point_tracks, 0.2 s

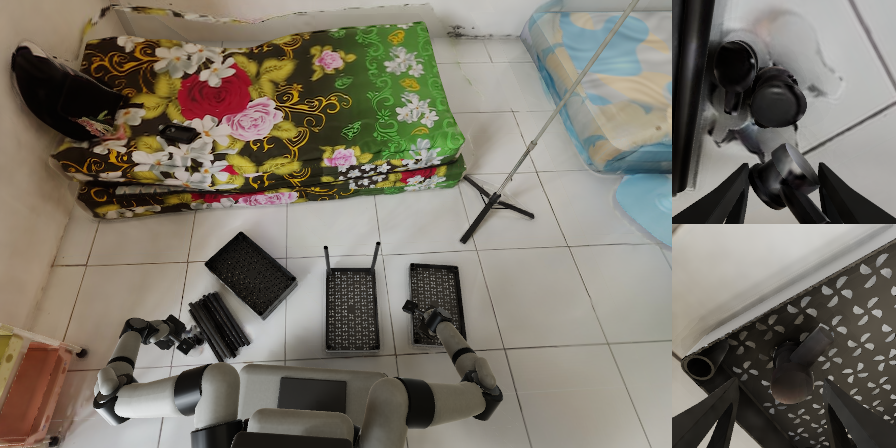R 329 378 1310, -3 49 87, 55 -72 42, 54. L -567 403 1280, 0 48 88, -55 74 -40, 44. Camera 1379, 2 -49 -87
0: (435.0, 318.9, 1.205)
1: (421.6, 336.0, 1.294)
2: (430.6, 319.1, 1.326)
10: (162.8, 329.5, 1.175)
11: (170.6, 344.7, 1.267)
12: (183.5, 329.3, 1.293)

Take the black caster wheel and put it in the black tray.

0: (436.4, 313.4, 1.163)
1: (421.4, 331.4, 1.251)
2: (430.7, 314.1, 1.283)
10: (159.1, 324.7, 1.130)
11: (173.4, 335.1, 1.232)
12: (177.6, 330.1, 1.239)
